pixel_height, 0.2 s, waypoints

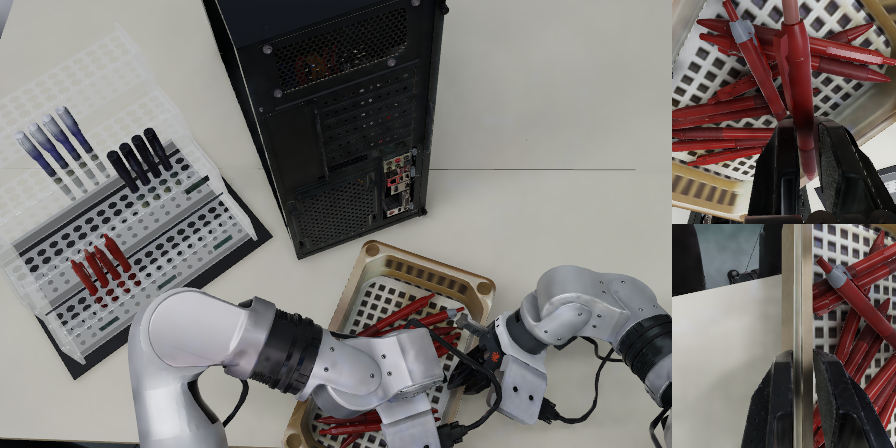R 88 792 189, -58 76 -30, -81 -49 33, 9. L -7 747 176, -14 98 11, -94 -10 -32, 10. Camera 868, -6 89 45, 100 7 0

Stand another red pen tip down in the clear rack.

R460385076500500500491 L377390122497499500490
